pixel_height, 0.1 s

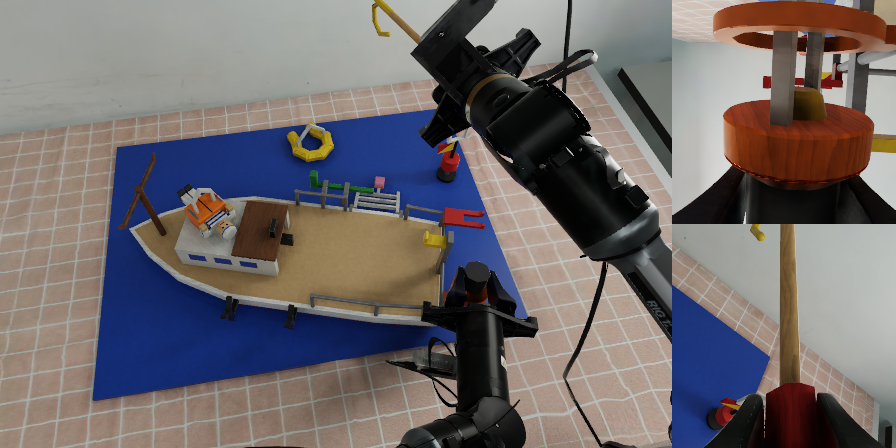R 142 393 452, -3 51 86, 68 -62 39, 21. L 195 623 304, 15 25 96, -99 0 16, 37. Camera 779, 0 84 54, 100 0 0

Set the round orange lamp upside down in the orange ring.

R458077386500500500479 L473285142499501500463
